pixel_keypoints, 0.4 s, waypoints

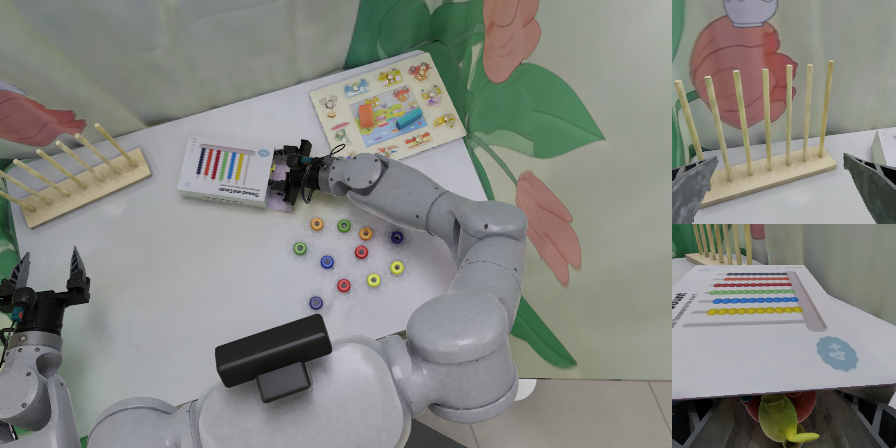R -157 -120 1238, -90 -14 42, 26 -93 24, 47. L -490 56 994, -13 -83 54, 99 -13 4, 78. Camera 1195, 0 -25 -97

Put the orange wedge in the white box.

R518438477463451481474404483 L209643500
